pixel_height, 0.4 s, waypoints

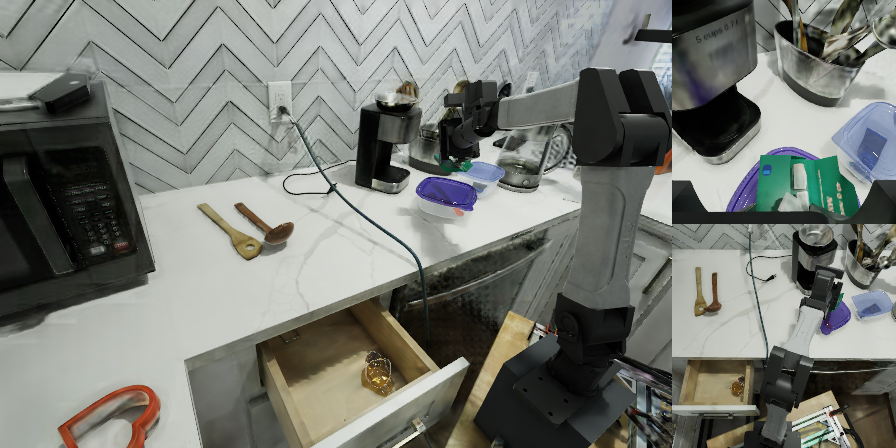R 328 318 851, -4 54 84, 99 -7 9, 45. Camera 474, 3 53 85, 100 -5 0

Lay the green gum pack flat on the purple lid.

R451170123494499499485
